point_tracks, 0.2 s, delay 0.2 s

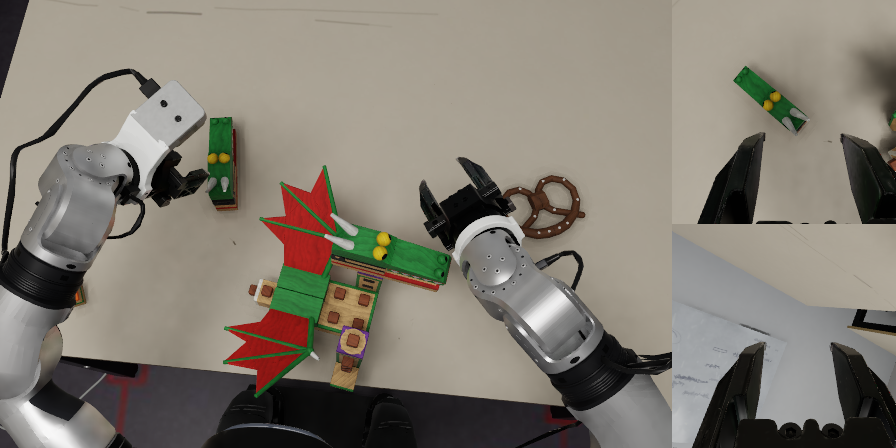R 115 -50 685, -22 -60 77, -82 54 19, 40. L -167 -72 729, 34 -20 92, 68 73 -10, 46. Camera 919, 0 -30 -95
0: (490.2, 248.2, 0.593)
1: (468.7, 160.7, 0.679)
2: (420.7, 192.1, 0.691)
10: (118.7, 173.5, 0.619)
11: (207.5, 180.8, 0.726)
12: (168.8, 138.9, 0.732)

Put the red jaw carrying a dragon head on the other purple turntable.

0: (490.2, 248.1, 0.593)
1: (468.8, 160.6, 0.679)
2: (420.8, 192.0, 0.691)
10: (143.8, 174.1, 0.659)
11: (215.8, 164.8, 0.769)
12: (167.9, 139.7, 0.772)
